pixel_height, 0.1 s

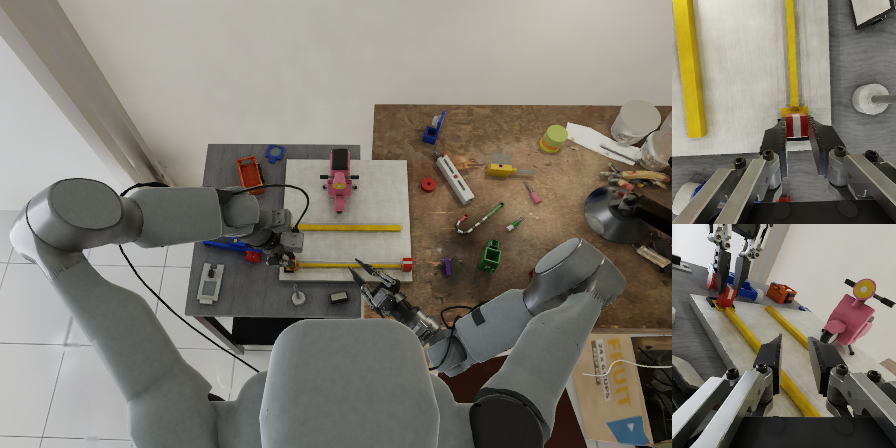R 32 1160 401, -67 9 74, 64 -44 63, 26. L -125 1182 421, 26 96 -1, -1 -1 -100, 18. Camera 1229, -1 91 40, 100 1 0

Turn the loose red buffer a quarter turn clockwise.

R355265069500500500501 L291260049500500500539
